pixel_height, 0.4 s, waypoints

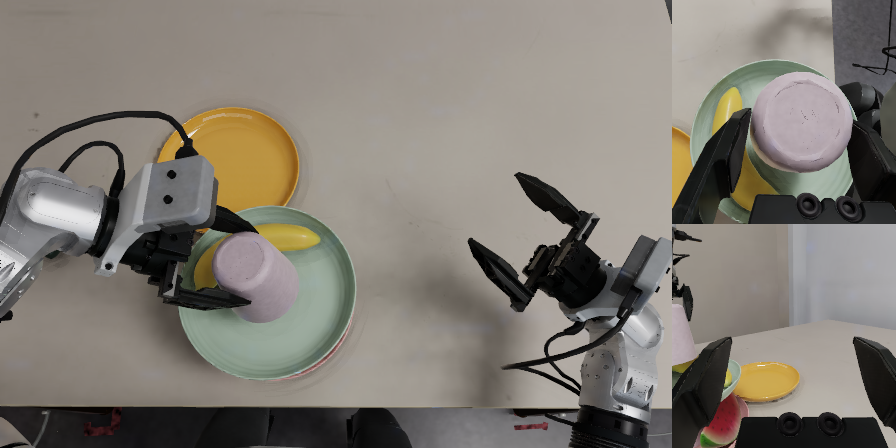R 157 469 196, -74 -35 57, 60 2 80, 81. L -84 471 145, 78 62 -6, -5 -4 -100, 61. Camera 685, 0 93 37, 100 0 0

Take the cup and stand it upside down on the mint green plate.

R507212218500502500501 L255265201504497514485
